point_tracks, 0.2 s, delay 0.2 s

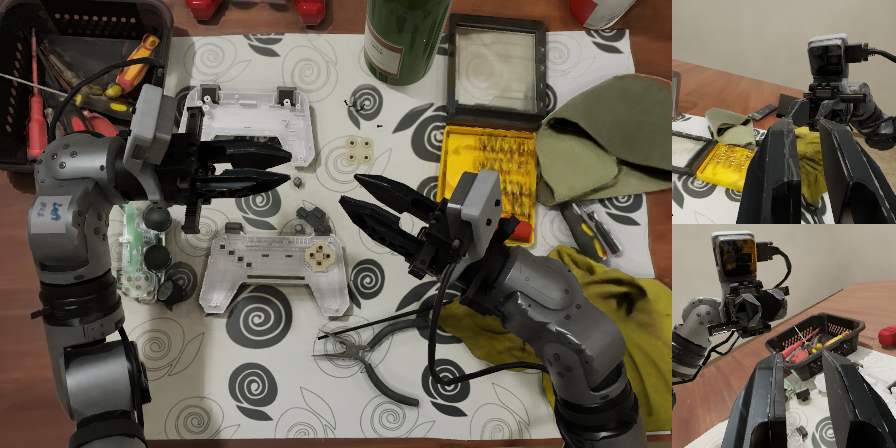R 19 -25 628, -87 -50 2, 44 -75 50, 20. L -48 -47 612, 99 -2 -14, -5 90 -44, 14. Camera 812, 0 -20 -98
0: (483.0, 265.2, 0.626)
1: (348.7, 211.4, 0.618)
2: (369.2, 176.7, 0.638)
10: (138.1, 171.9, 0.630)
11: (275.4, 185.5, 0.605)
12: (278.7, 149.6, 0.620)

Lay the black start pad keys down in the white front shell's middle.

0: (481.0, 264.3, 0.627)
1: (350.5, 205.2, 0.634)
2: (362.7, 186.0, 0.645)
10: (141.5, 168.6, 0.628)
11: (274.9, 184.7, 0.590)
12: (280.5, 133.3, 0.612)
